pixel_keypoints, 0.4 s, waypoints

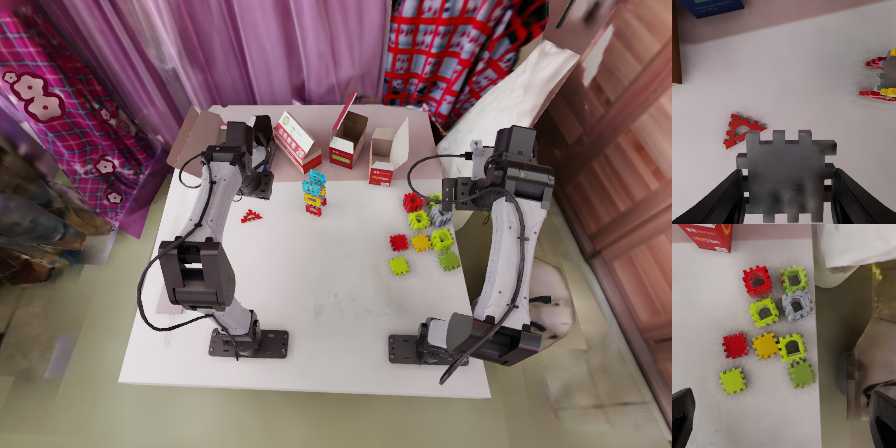R 288 -56 766, 1 3 100, 100 2 -1, 98. L -202 -89 924, 6 15 99, 98 15 -9, 50. Camera 944, 0 -47 -88

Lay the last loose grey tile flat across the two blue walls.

R654453500601461500658463500 L461387454484416457462405462
